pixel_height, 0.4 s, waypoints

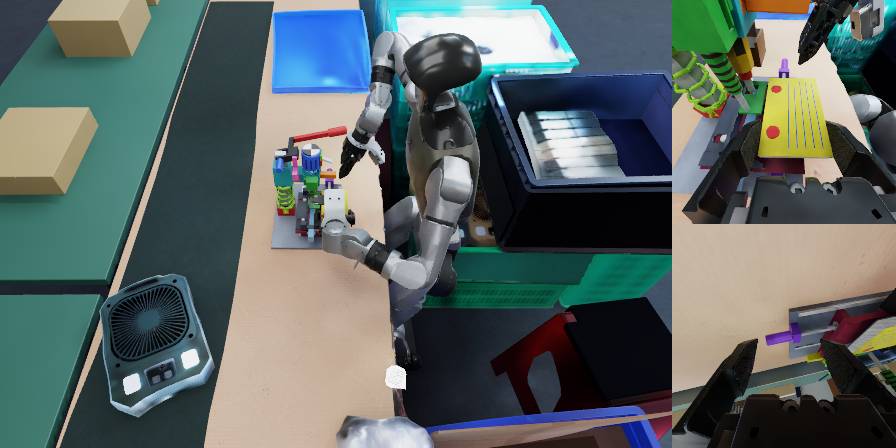R 20 887 890, -43 89 -15, -7 -20 -98, 68. L -1 875 724, -1 50 86, 100 -1 2, 68. Camera 948, 0 79 61, 100 0 0

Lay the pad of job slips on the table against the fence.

R342168061500500500501 L334211072499501502459
